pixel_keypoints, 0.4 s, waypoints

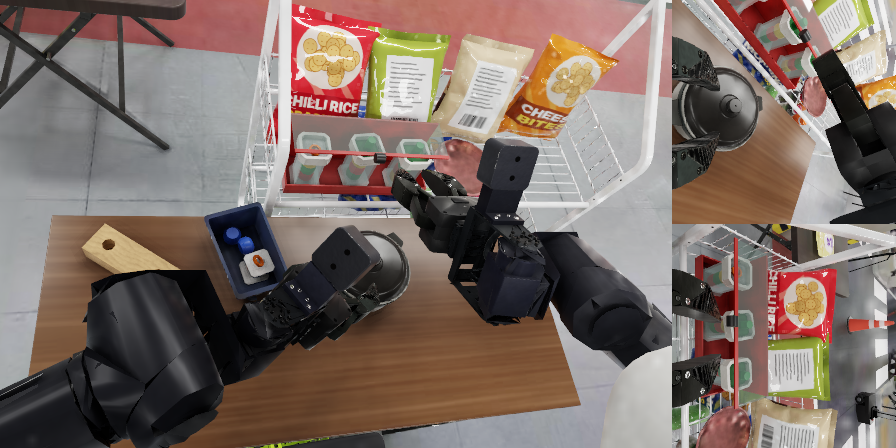R 114 -72 698, -24 -52 82, 96 0 28, 35. L 33 70 668, 45 -16 88, 63 75 -19, 45. Camera 747, 25 -44 -86

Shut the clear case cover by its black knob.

done
